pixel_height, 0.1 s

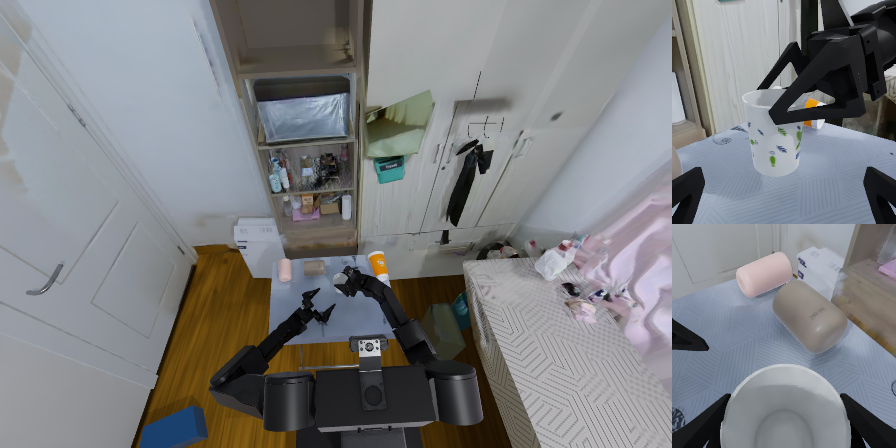R -8 1094 615, -78 44 45, 49 -2 87, 66. L -73 1117 540, 73 -8 67, 68 0 -74, 99. Camera 1222, -2 76 66, 100 2 0

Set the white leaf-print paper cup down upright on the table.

R341283107497500499498 L323299111500500500501
